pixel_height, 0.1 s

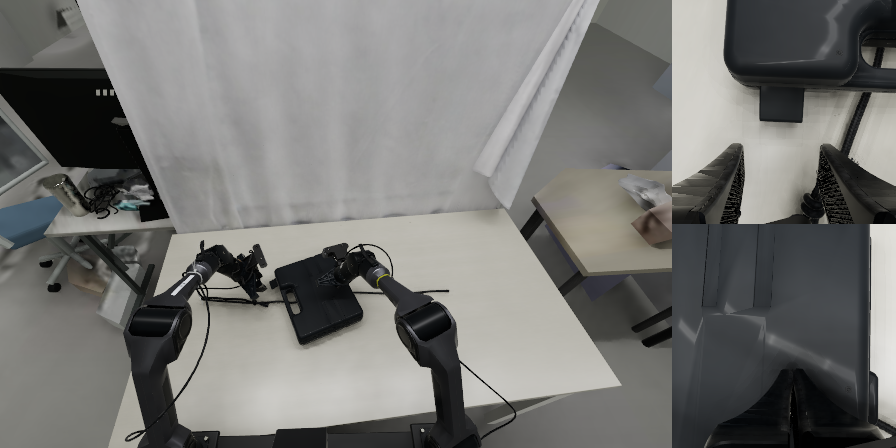R 6 863 508, -32 91 28, 89 18 43, 0. L -233 873 502, 38 91 19, 44 1 -90, 43. Camera 939, 1 76 66, 100 -1 0

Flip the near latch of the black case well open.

R335282068497500499500 L261283067500501500501
